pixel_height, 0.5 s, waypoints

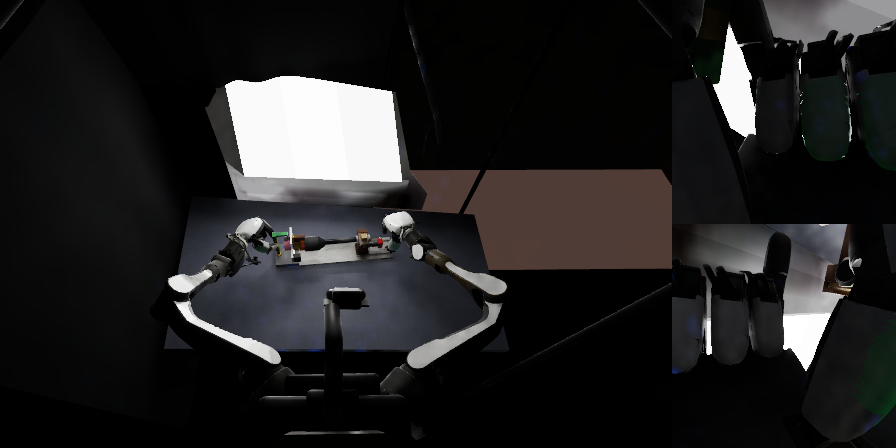R 205 1208 711, -58 81 2, 11 10 -99, 51, tips 28 112 72, 31 35 77, 19 75 5, 35 73 -7, 50 72 -24. L -209 1169 677, 94 31 15, -14 -3 99, 17, tips 39 -99 65, 37 -56 67, 19 -76 8, 34 -74 -5, 46 -74 -24. Camera 1294, 1 84 54, 100 -1 0

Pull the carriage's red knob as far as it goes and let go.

R387239086500500500497t500501500i500500500r500500500 L275243113500500500483t500500500l500500500
